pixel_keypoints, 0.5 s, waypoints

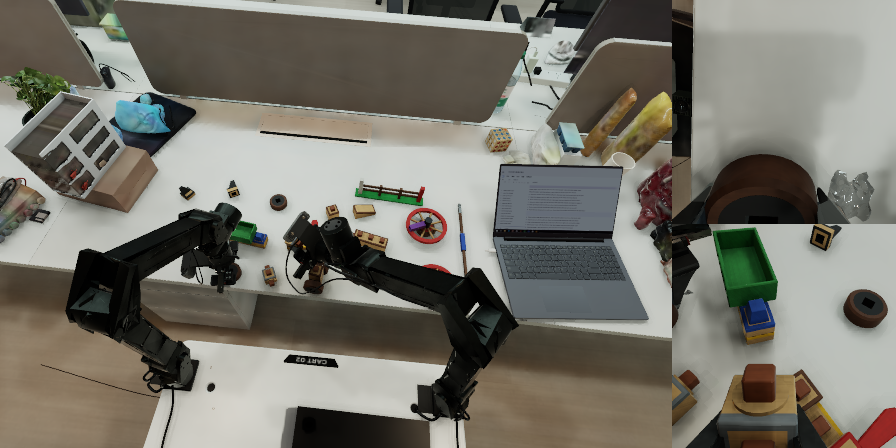R -100 48 887, -70 -15 70, 52 -77 36, 31. L -280 128 939, -2 53 85, -8 -85 52, 51. Camera 888, 2 -52 -85

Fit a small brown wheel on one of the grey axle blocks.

R493541502458533508462523495 L383539494396562483395578506
